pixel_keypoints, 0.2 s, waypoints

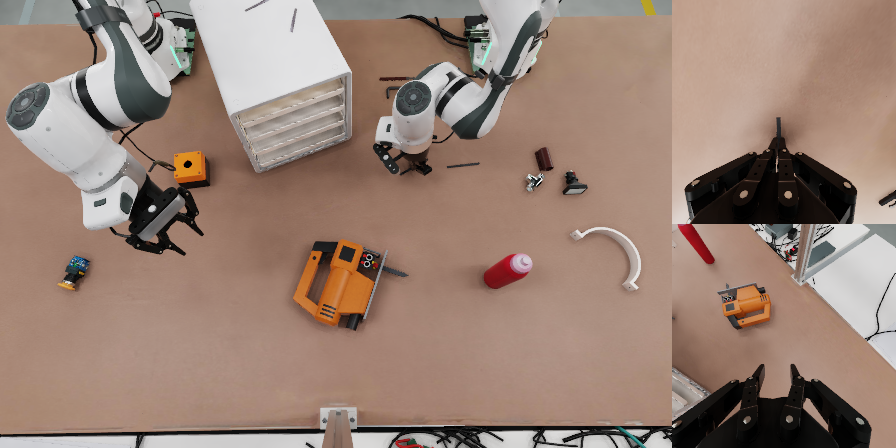R -292 32 791, 31 53 79, -60 75 -27, 45. L 218 -164 1115, 18 23 96, -52 -80 29, 6. Camera 1010, -1 -34 -94

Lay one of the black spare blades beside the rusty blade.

R312473500364508499343541501 L581376470578400472582408475
